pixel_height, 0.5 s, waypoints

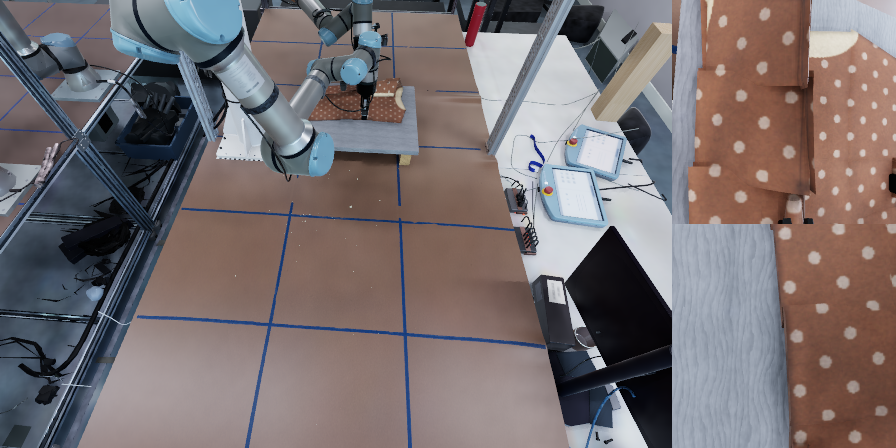R 109 887 1145, 0 100 0, 8 0 100, 12. L 110 850 1316, 4 88 -47, -2 -47 -88, 12. Camera 1002, 0 82 57, 100 0 0

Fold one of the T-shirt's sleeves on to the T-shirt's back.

R364121118500500500488 L364075183492506504488
